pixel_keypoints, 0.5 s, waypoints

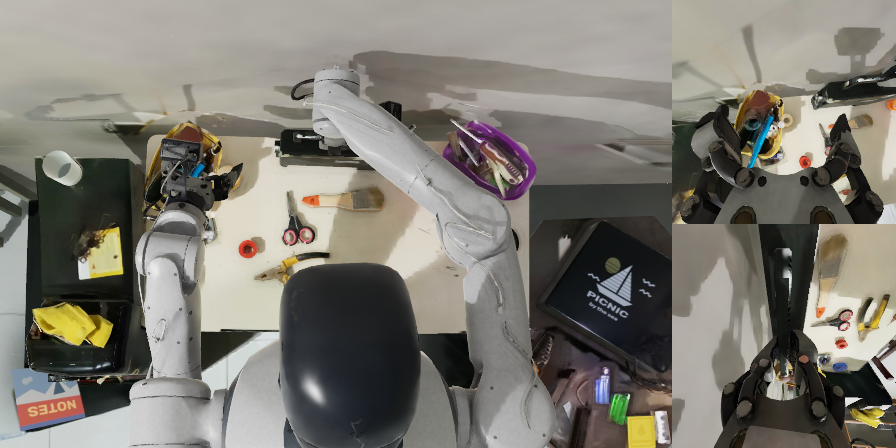R -1 -169 1631, 0 12 99, -3 99 -12, 14. L -242 -118 1552, 12 -71 70, 99 12 -5, 121. Camera 1758, 0 -17 -99

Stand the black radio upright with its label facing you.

R498350503499364502498380503
